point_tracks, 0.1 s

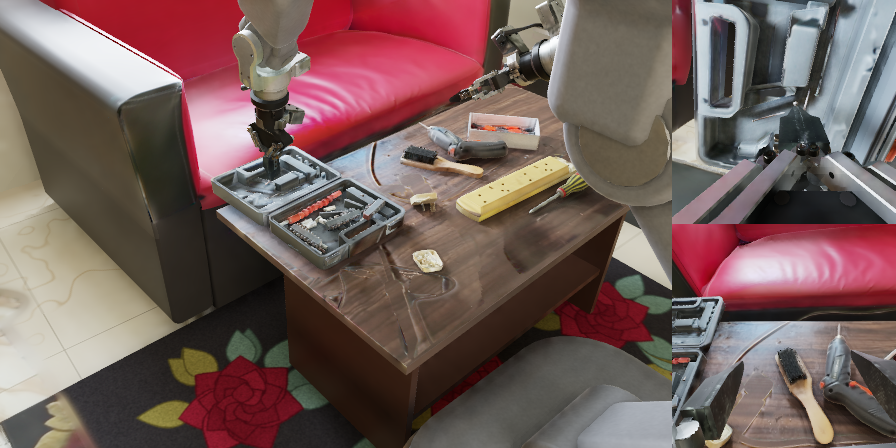R 249 -255 1210, -60 14 79, 67 -45 59, 88. L -128 -92 1239, -5 73 68, 78 45 -43, 1. Camera 705, 0 -80 -59
0: (515.8, 72.3, 1.115)
1: (448.8, 101.8, 1.178)
2: (479.7, 83.7, 1.242)
10: (270.4, 126.9, 1.158)
11: (275.3, 179.7, 1.235)
12: (267.6, 175.3, 1.244)

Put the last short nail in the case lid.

10: (268.6, 138.8, 1.171)
11: (272.9, 190.4, 1.248)
12: (265.5, 186.0, 1.256)
